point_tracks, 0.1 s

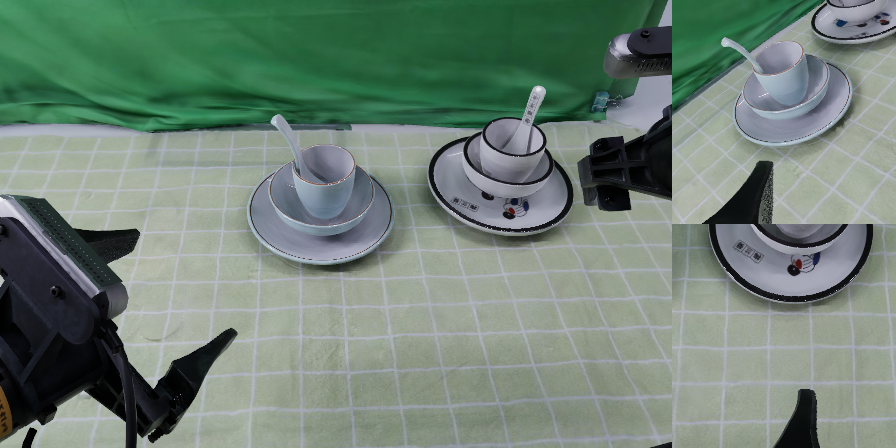R 250 -32 472, 2 17 99, 100 -8 -1, 63. L -120 50 405, 51 -29 81, 72 67 -21, 99. Camera 508, 3 -69 -72
0: (730.4, 140.0, 0.353)
1: (585.2, 189.2, 0.472)
2: (685.0, 181.6, 0.471)
10: (4.8, 379.2, 0.307)
11: (224.7, 352.0, 0.393)
12: (116.4, 237.6, 0.417)

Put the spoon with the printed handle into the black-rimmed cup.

done
